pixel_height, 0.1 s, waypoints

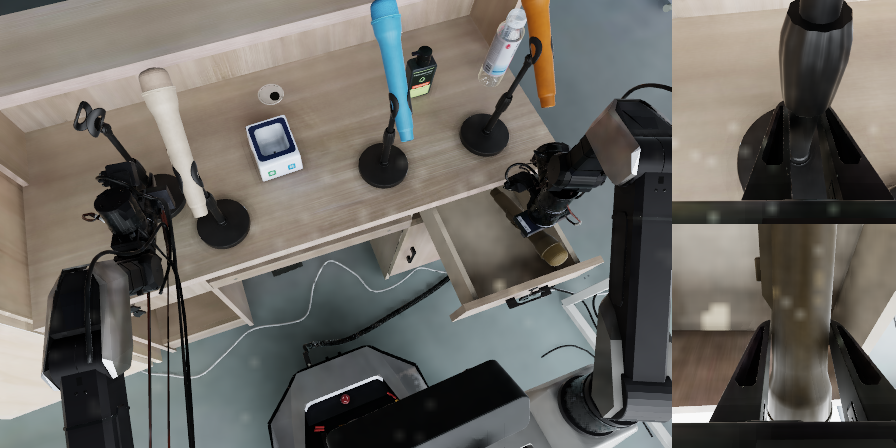R 437 907 366, 11 99 -5, 90 -8 42, 35. L -375 763 418, -22 35 91, 97 1 23, 16. Camera 879, 0 92 39, 100 0 0

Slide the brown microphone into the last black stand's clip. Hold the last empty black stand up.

R546234006503500500465 L136175147504495501484
